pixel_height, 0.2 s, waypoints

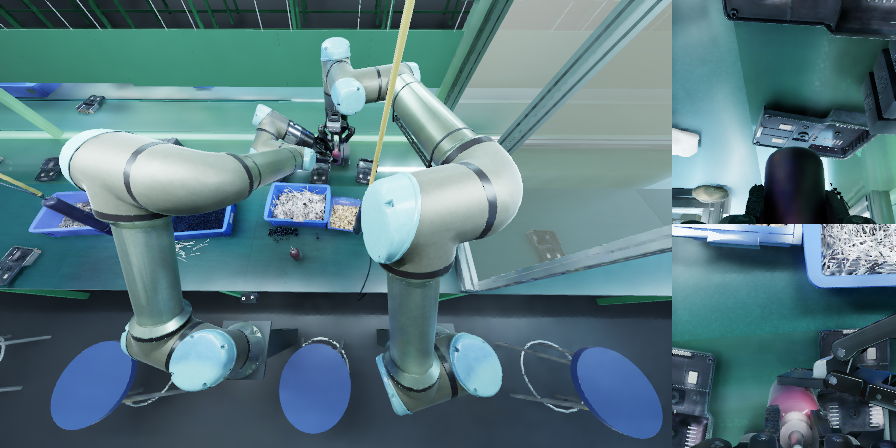R 1 566 619, 0 100 0, -99 0 10, 19. L -5 617 621, 82 58 -1, 1 0 100, 37. Camera 756, 0 89 45, 100 0 0

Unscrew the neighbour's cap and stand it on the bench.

R337147191500443500481 L335156139500500500463
